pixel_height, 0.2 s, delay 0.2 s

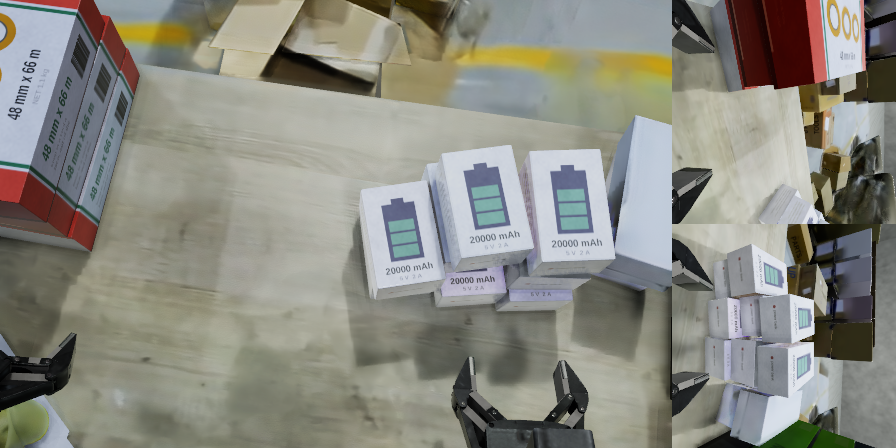R 178 781 95, 4 41 91, 100 0 -4, 84. L -300 759 148, 36 58 73, 90 -2 -43, 107. Camera 899, 0 95 30, 100 0 0

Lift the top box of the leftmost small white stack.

R440315100508497501501
